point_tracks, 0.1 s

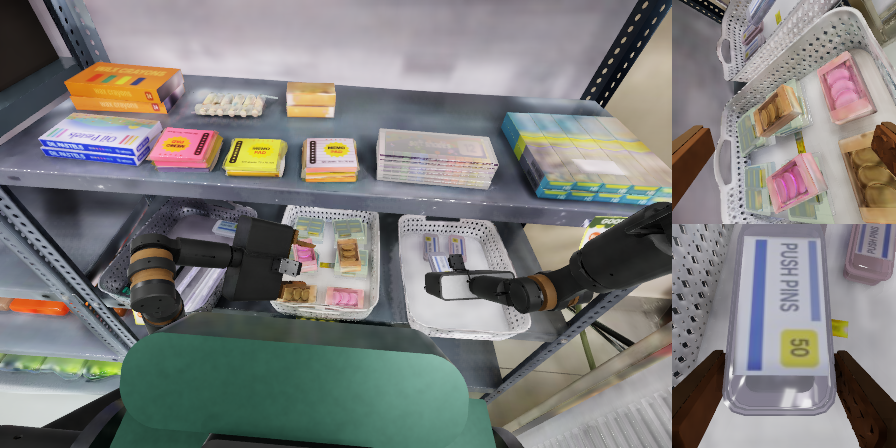R 251 126 747, -7 9 99, 100 -3 7, 44. L -63 80 652, 71 17 69, -23 97 1, 70. Camera 697, 4 -69 -72
0: (471.1, 284.5, 0.628)
1: (432.1, 280.0, 0.745)
2: (459.5, 278.7, 0.749)
10: (250.9, 258.8, 0.570)
11: (298.9, 286.3, 0.653)
12: (309.4, 242.4, 0.652)

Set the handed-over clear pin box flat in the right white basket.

0: (473.3, 285.4, 0.627)
1: (437.2, 280.6, 0.745)
2: (458.7, 279.9, 0.748)
10: (250.9, 258.8, 0.570)
11: (298.9, 286.4, 0.653)
12: (309.4, 242.3, 0.652)
